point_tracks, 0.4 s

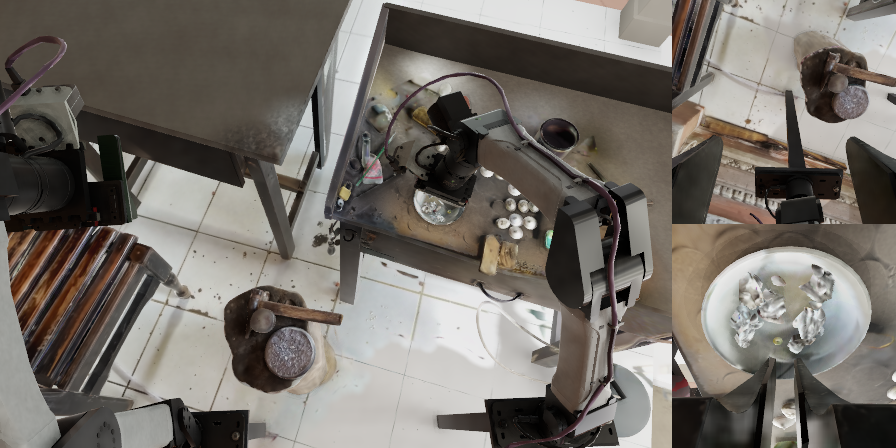R 230 -46 893, -11 32 94, 35 -87 34, 13. L -309 -16 569, -3 -10 99, 100 -7 2, 87. Camera 839, 0 -40 -91
0: (474.3, 176.1, 0.780)
1: (447.8, 208.0, 0.888)
2: (452.2, 194.1, 0.899)
10: (33.7, 219.5, 0.450)
11: (136.7, 208.3, 0.570)
12: (52.6, 213.9, 0.568)

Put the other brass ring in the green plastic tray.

0: (473.9, 176.1, 0.780)
1: (446.8, 208.3, 0.887)
2: (450.8, 195.0, 0.898)
10: (33.7, 219.6, 0.450)
11: (136.7, 208.4, 0.570)
12: (52.6, 214.0, 0.568)
